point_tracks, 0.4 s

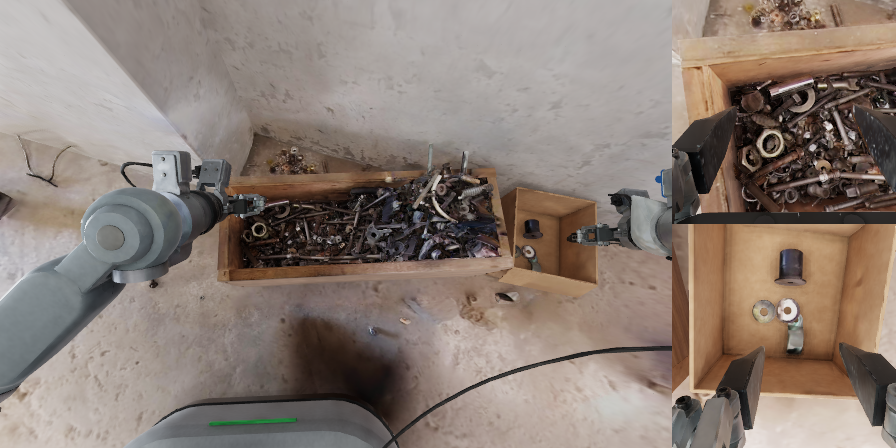R 529 33 665, 10 12 99, 99 4 -10, 51. L -182 -53 644, 17 -20 97, 99 4 -16, 74. Camera 868, 0 -27 -96
0: (630.6, 234.7, 0.546)
1: (565.7, 238.7, 0.669)
2: (601.5, 240.2, 0.661)
10: (216.9, 207.0, 0.528)
11: (269.6, 199.2, 0.637)
12: (227.0, 198.1, 0.652)

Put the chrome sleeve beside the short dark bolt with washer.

0: (630.6, 234.5, 0.546)
1: (565.5, 238.6, 0.669)
2: (601.5, 240.1, 0.661)
10: (257.5, 201.1, 0.607)
11: (290.5, 198.2, 0.726)
12: (250.7, 199.3, 0.727)
